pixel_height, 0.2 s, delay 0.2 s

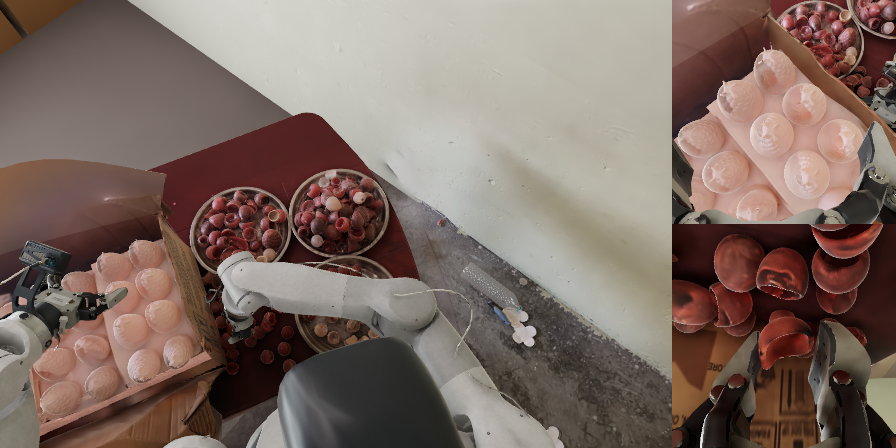R -250 1122 249, -25 95 -16, 56 1 -83, 37. L -448 827 278, 24 58 78, 95 2 -30, 126. Camera 1169, -1 91 42, 100 1 0

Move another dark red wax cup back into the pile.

R235330038498498500463
